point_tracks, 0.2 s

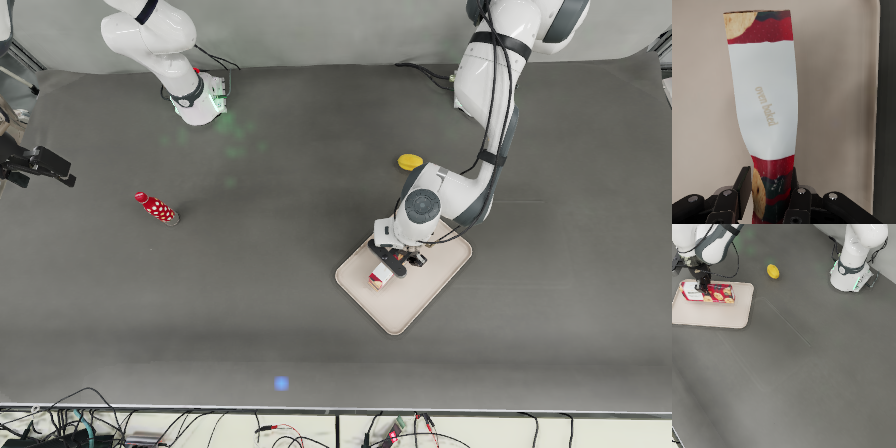R 192 88 985, 7 35 93, -70 -65 30, 34. Camera 1045, -4 -33 -94
0: (407.0, 241.6, 0.873)
1: (408.7, 260.4, 0.977)
2: (394.8, 247.9, 0.993)

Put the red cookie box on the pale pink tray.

0: (406.5, 242.0, 0.879)
1: (403.7, 256.9, 0.988)
2: (398.5, 252.2, 0.994)
